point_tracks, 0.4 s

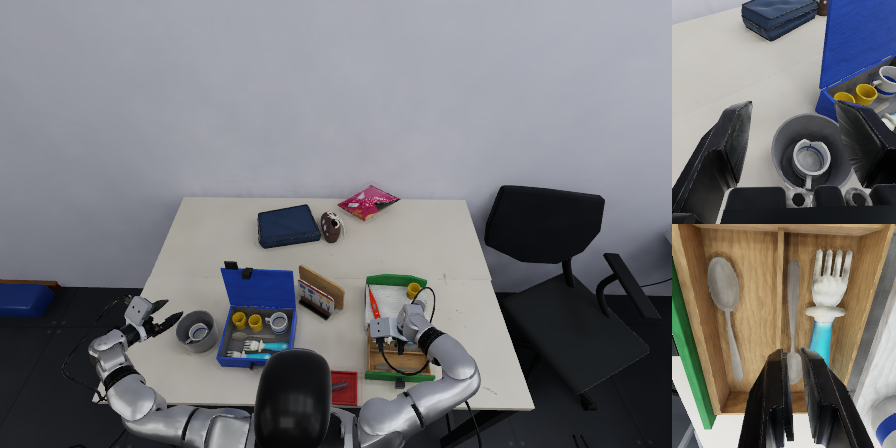R 174 336 952, -7 64 77, 0 -77 64, 11. L -436 225 893, 48 -35 80, 85 40 -34, 57. Camera 1008, 1 -66 -75
0: (407.6, 325.4, 0.860)
1: (398.3, 348.2, 0.942)
2: (397.0, 337.3, 0.962)
10: (127.3, 336.5, 0.797)
11: (181.8, 315.9, 0.880)
12: (161.8, 301.6, 0.906)

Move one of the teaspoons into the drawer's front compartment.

0: (410.3, 324.9, 0.874)
1: (403.0, 347.9, 0.955)
2: (401.6, 337.4, 0.974)
10: (127.2, 336.5, 0.797)
11: (181.7, 315.8, 0.880)
12: (162.0, 301.7, 0.906)
